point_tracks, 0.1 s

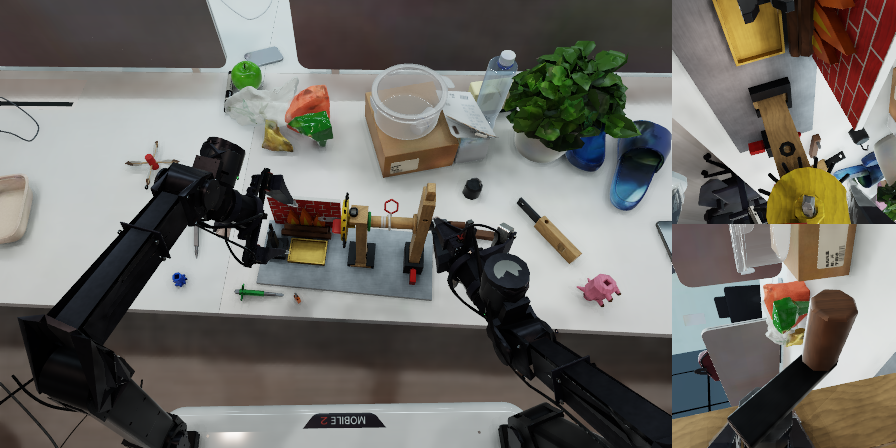R 180 8 775, -37 -67 64, 2 68 73, 22. L -88 6 784, 58 25 77, 15 -97 20, 83. Camera 863, -4 -48 -88
0: (476.3, 278.9, 0.698)
1: (438.8, 220.1, 0.759)
2: (435.4, 236.1, 0.790)
10: (236.3, 209.0, 0.691)
11: (291.9, 200.1, 0.794)
12: (281.9, 255.5, 0.774)

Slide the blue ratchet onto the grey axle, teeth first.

0: (476.4, 278.9, 0.698)
1: (438.0, 224.3, 0.767)
2: (436.4, 232.1, 0.782)
10: (226.4, 217.1, 0.691)
11: (277.3, 207.5, 0.801)
12: (265.6, 258.8, 0.787)
